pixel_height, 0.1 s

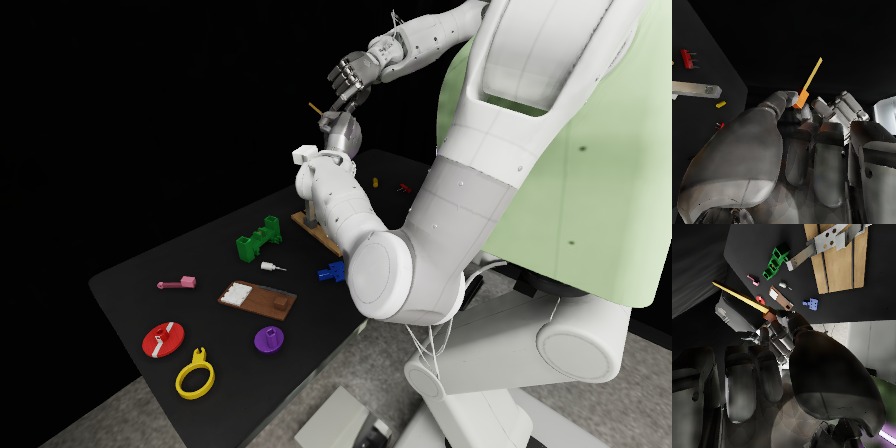R -3 222 798, -65 73 -22, 38 55 74, 26, tips -45 -78 197, -43 -112 197, -24 -79 96, -4 -83 91, 16 -88 80. L -10 242 785, -40 -11 91, 62 -76 19, 12, tips -40 84 193, -41 103 193, -25 76 99, -5 79 94, 14 82 85. Camera 564, 0 57 82, 100 0 0

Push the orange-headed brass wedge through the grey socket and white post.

R339108355500501500503t500500500i500500500 L332123323500500500488t500500500i500500500
